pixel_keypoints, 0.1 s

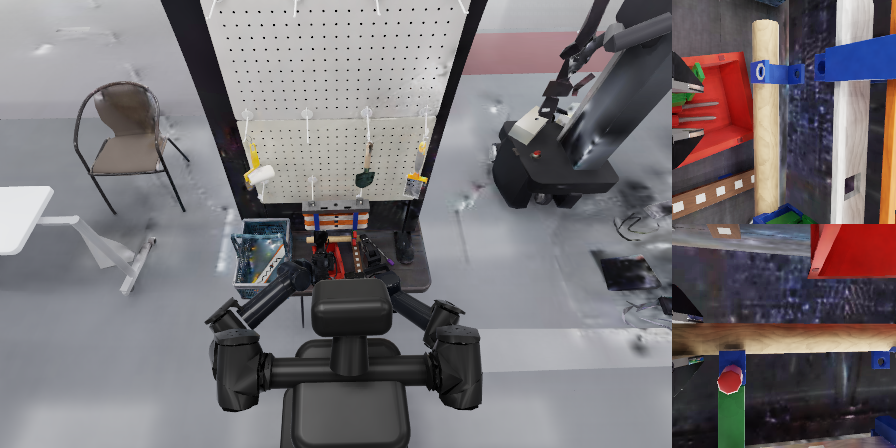R 113 65 1430, -31 -78 55, -1 -57 -82, 24. L -40 126 1379, 7 -16 99, 100 -3 -7, 27. Camera 1342, -1 -57 -82

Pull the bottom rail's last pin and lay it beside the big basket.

R538560500527526493528521507 L485554480498539477484541483
